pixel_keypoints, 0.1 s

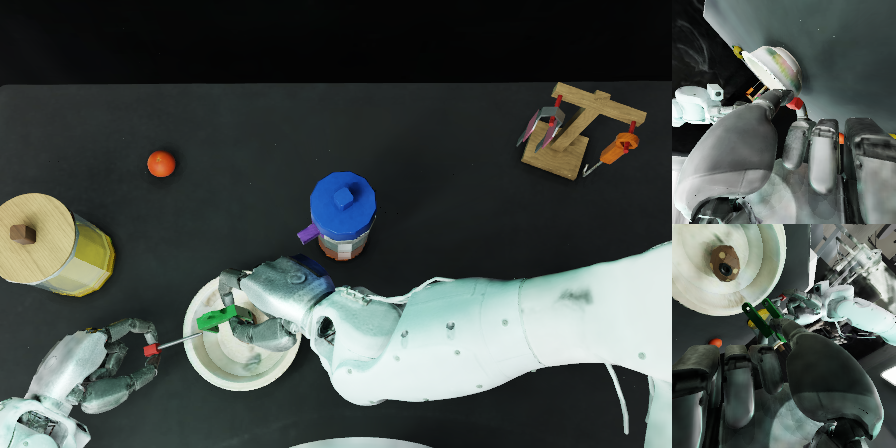R -137 117 793, -61 36 71, 20 93 -30, 10, tips -46 -83 194, -46 -103 195, -26 -72 102, -8 -80 92, 10 -87 83. L -254 178 861, 73 1 69, -34 -87 37, 10, tips -40 88 188, -42 107 190, -23 77 100, -6 82 91, 13 89 80. Camera 951, 0 -24 -97

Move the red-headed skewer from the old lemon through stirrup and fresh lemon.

R463593505401622489402645492t500500500i500501500 L235706500320677498323697502t500500500i500500500
